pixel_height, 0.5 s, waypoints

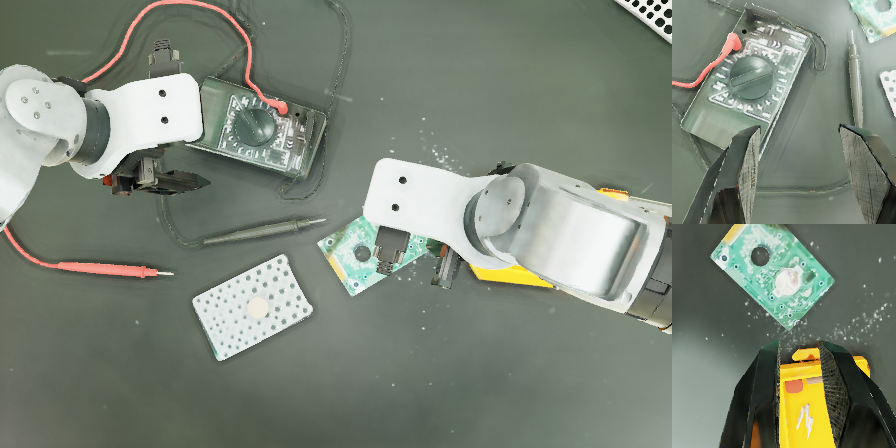R 77 635 106, -25 96 12, 27 -5 96, 20. L -127 636 173, 57 82 6, 13 -2 -99, 43. Camera 714, -2 98 17, 100 2 0

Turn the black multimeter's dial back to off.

R495238097504514521499 L239119078499496507501
